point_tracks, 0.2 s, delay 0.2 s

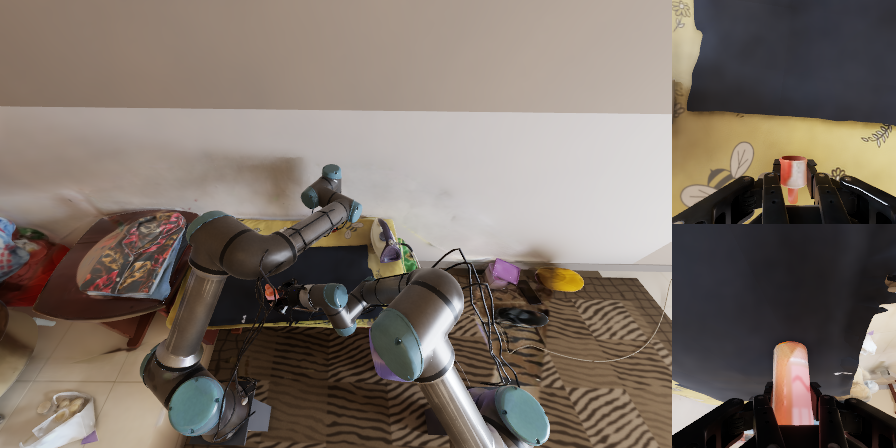R -240 277 972, -81 17 57, -27 74 -61, 42. L -13 18 1181, 0 71 71, -99 7 -7, 29. Camera 1049, 0 -64 -77
0: (295.8, 295.9, 0.904)
1: (276.8, 288.9, 0.991)
2: (269.9, 303.7, 0.953)
10: (332.8, 208.5, 1.096)
11: (327.9, 228.2, 1.180)
12: (338.4, 227.4, 1.183)

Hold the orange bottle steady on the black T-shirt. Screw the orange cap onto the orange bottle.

0: (295.8, 295.9, 0.904)
1: (274.6, 293.5, 0.979)
2: (272.1, 298.8, 0.965)
10: (332.8, 207.3, 1.091)
11: (331.0, 226.8, 1.176)
12: (335.3, 226.5, 1.177)
